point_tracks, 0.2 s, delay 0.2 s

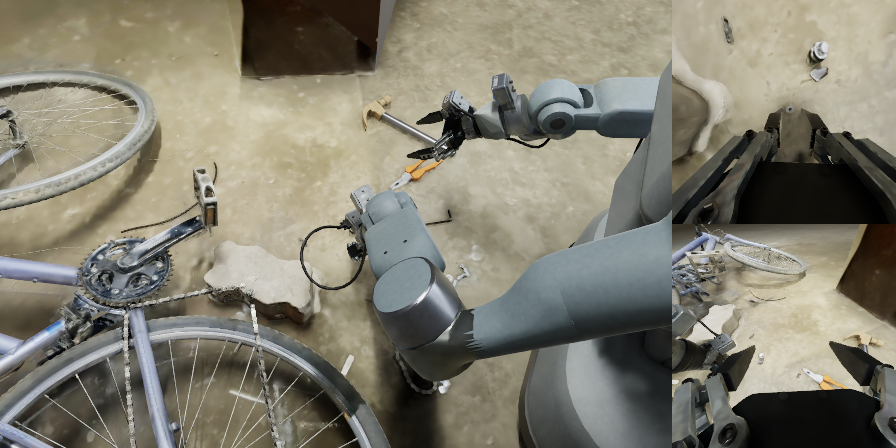R 164 -183 1099, -80 11 59, 29 -79 54, 101. L 53 76 1193, -15 31 94, 87 -41 28, 25. Camera 1052, 0 -56 -83
0: (464.4, 127.4, 1.029)
1: (405.7, 159.9, 1.067)
2: (417.6, 120.5, 1.132)
10: (369.7, 242.2, 1.081)
11: (366.8, 252.1, 1.200)
12: (350.4, 260.4, 1.187)

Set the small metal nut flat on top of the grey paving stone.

10: (368.5, 244.3, 1.090)
11: (365.7, 254.1, 1.208)
12: (349.1, 262.3, 1.196)
